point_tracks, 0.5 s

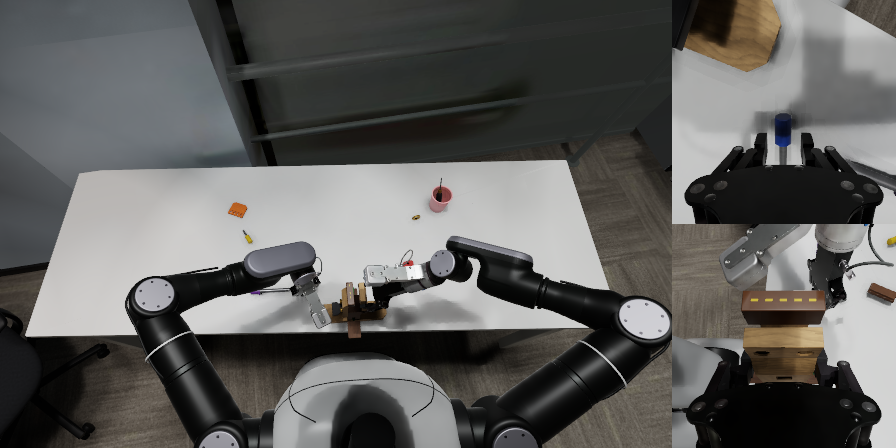R 75 184 969, -70 36 62, -7 -90 44, 48. L -89 201 1135, 1 41 91, -90 40 -17, 27. Camera 1159, -2 -43 -90
0: (402.5, 283.2, 0.894)
1: (366.4, 308.4, 0.954)
2: (363.6, 282.6, 0.984)
10: (303.1, 279.5, 1.026)
11: (299.4, 293.9, 1.131)
12: (313.7, 287.1, 1.139)

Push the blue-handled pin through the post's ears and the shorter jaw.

0: (402.4, 284.4, 0.903)
1: (365.8, 301.0, 0.972)
2: (364.8, 291.7, 0.983)
10: (303.2, 279.5, 1.026)
11: (299.3, 294.0, 1.131)
12: (313.9, 287.1, 1.139)
